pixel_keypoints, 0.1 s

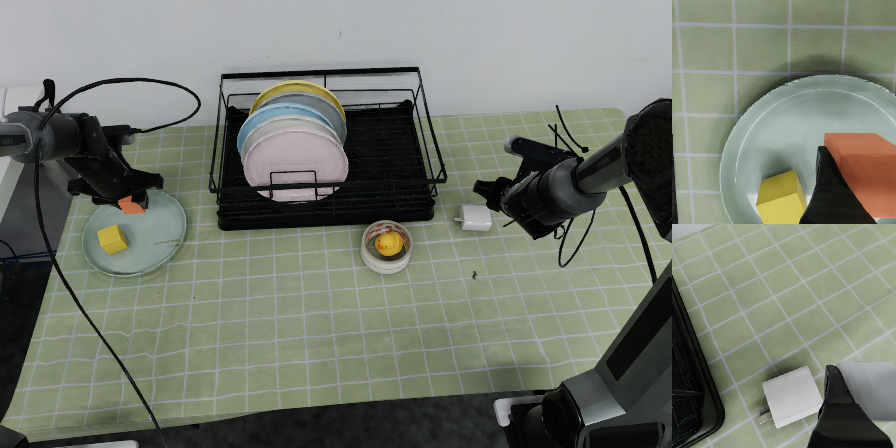R 306 -46 739, 27 -11 96, 91 35 -21, 34. L -363 -40 771, -4 37 93, 99 -8 8, 31. Camera 702, 1 -53 -85

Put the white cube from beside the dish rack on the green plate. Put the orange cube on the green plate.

R656489456629480462641482475 L270429539305475531295477535
